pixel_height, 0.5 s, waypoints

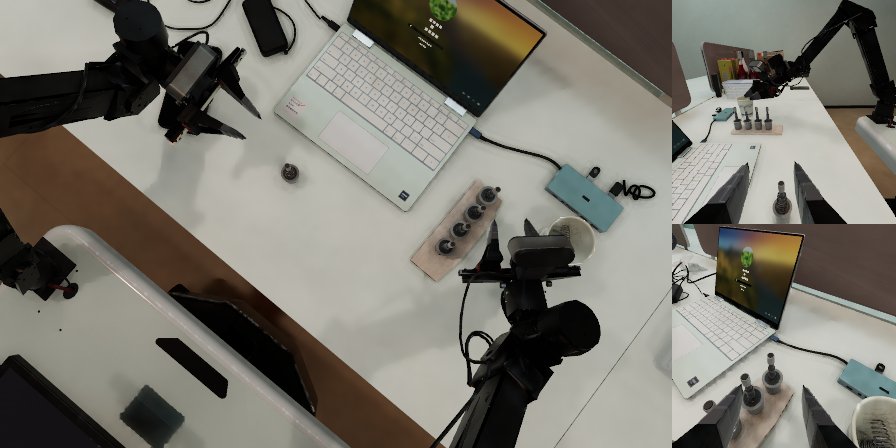R 266 771 90, -3 31 95, 100 1 3, 46. L -127 719 234, 82 0 -58, -58 1 -82, 34. Camera 889, 0 99 12, 100 0 0

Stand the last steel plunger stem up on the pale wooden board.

R385208125500505499501 L247126169499502501501
